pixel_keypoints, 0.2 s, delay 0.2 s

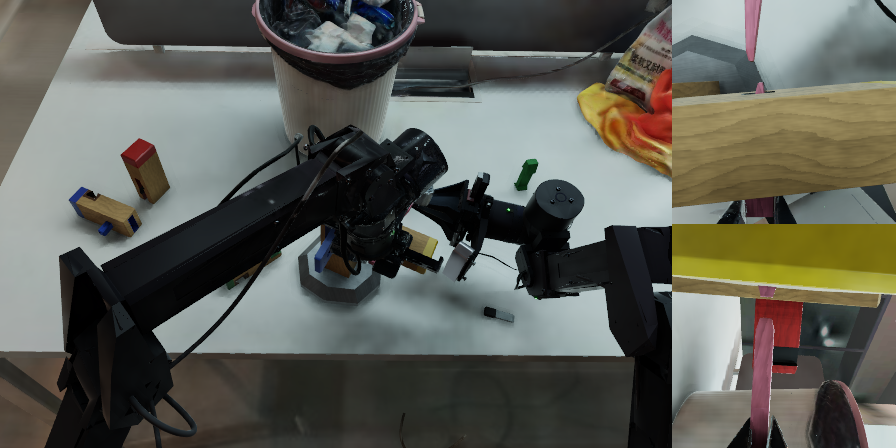R 118 -34 755, -97 -23 11, 4 -57 -82, 7. L 49 48 685, 11 37 92, 89 38 -26, 12. Camera 716, 2 -58 -81

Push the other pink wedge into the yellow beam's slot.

R659497496575475490578464498 L533504500544558502530550498
